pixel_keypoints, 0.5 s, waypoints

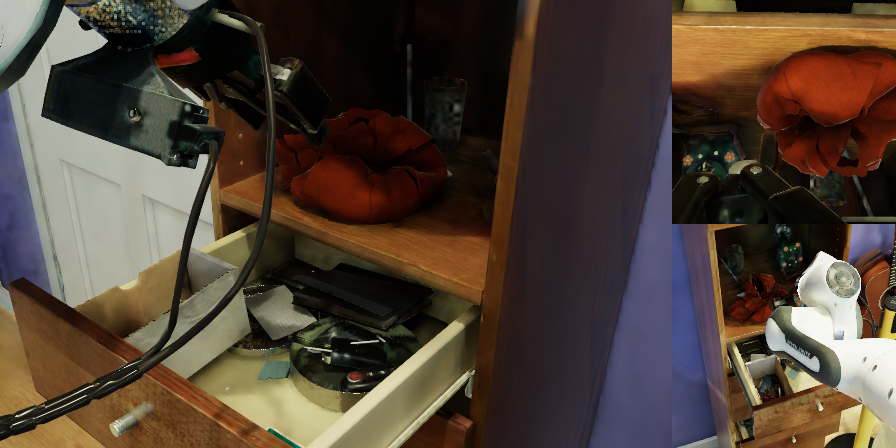R -41 -83 580, 45 39 80, -77 -28 57, 70. Camera 306, 0 -90 -45

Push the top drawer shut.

R335259458454414469393383454
